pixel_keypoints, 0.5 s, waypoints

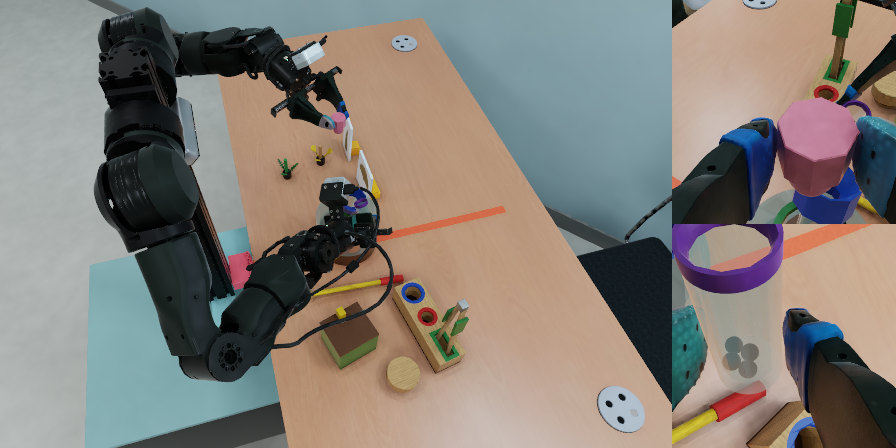R 57 -4 888, 50 -26 82, 85 -4 -53, 26. L 1 -188 845, 69 70 -18, -70 59 -41, 26. Camera 922, 0 -57 -82

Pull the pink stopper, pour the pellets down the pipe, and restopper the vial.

R498498512530486502538481516 L455277505495345512503337500
